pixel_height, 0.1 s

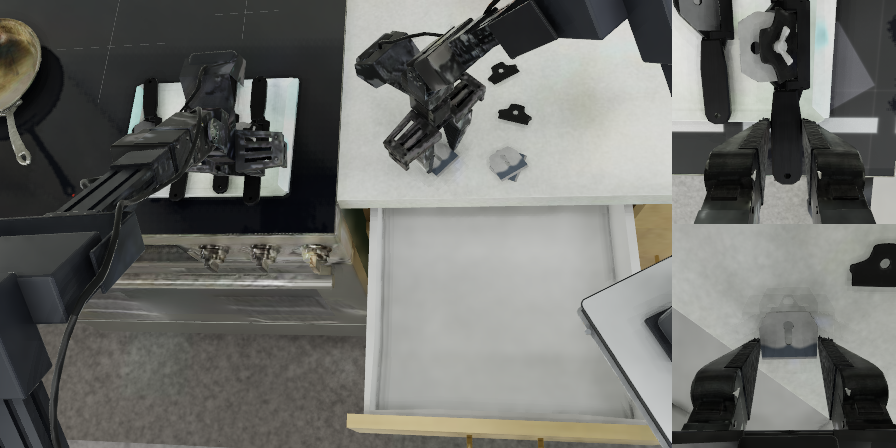R 19 818 414, 1 100 -1, 75 0 67, 44. L -245 780 392, 2 96 28, 100 -1 -3, 23. Camera 850, -15 92 36, 99 16 0

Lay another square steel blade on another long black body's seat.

R440155032500500500496 L252171070500501500489
